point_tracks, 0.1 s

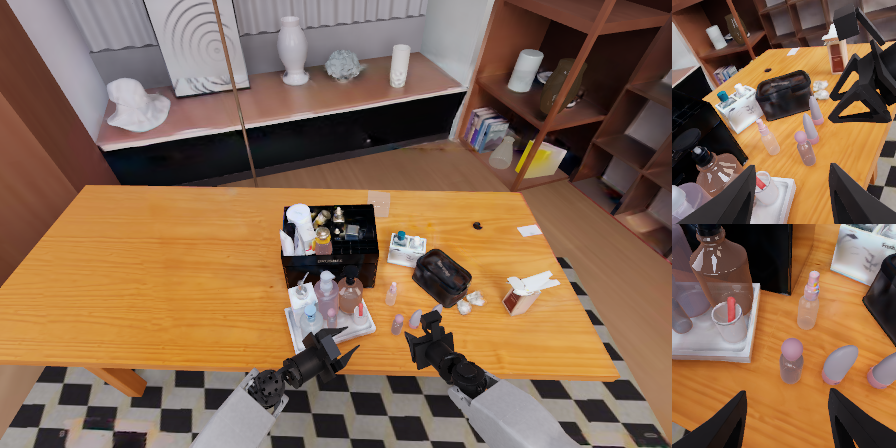R 211 285 874, -30 -21 93, 94 -25 24, 50. L 30 264 762, 79 -28 54, 51 79 -34, 45. Base. Camera 999, 0 -68 -73
0: (443.3, 359.4, 0.763)
1: (404.3, 336.7, 0.866)
2: (427.5, 328.0, 0.883)
10: (305.0, 365.6, 0.697)
11: (356.6, 351.9, 0.751)
12: (341.9, 326.3, 0.773)
base: (0.000, 0.000, 0.000)

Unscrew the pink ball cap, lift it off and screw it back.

0: (443.9, 359.9, 0.763)
1: (404.9, 337.2, 0.866)
2: (428.2, 328.5, 0.883)
10: (305.0, 365.7, 0.697)
11: (356.8, 352.1, 0.751)
12: (341.8, 326.2, 0.773)
